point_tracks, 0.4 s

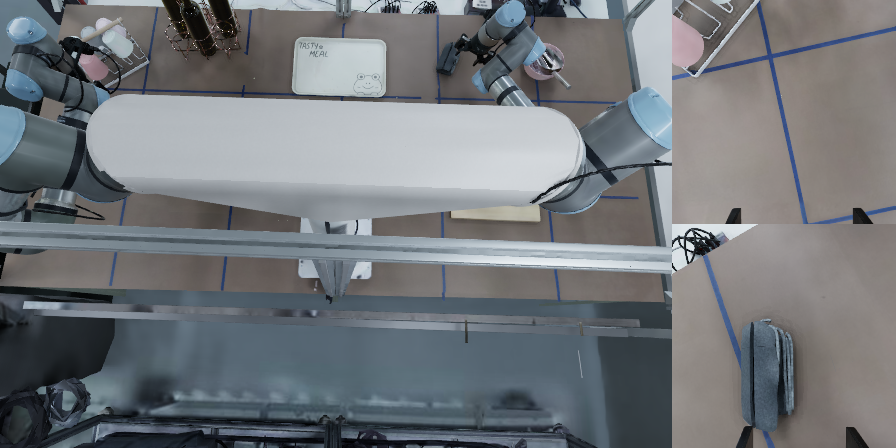R 496 -633 1494, -13 2 99, 89 45 10, 74. L -788 -409 1283, -2 25 97, 97 24 -4, 88. Camera 1422, 0 -23 -97
0: (481.5, 43.1, 1.375)
1: (455.4, 52.0, 1.489)
2: (476.5, 64.3, 1.499)
10: (72.3, 76.6, 1.167)
11: (111.0, 102.9, 1.280)
12: (80.0, 95.6, 1.285)

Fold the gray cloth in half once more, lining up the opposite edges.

done
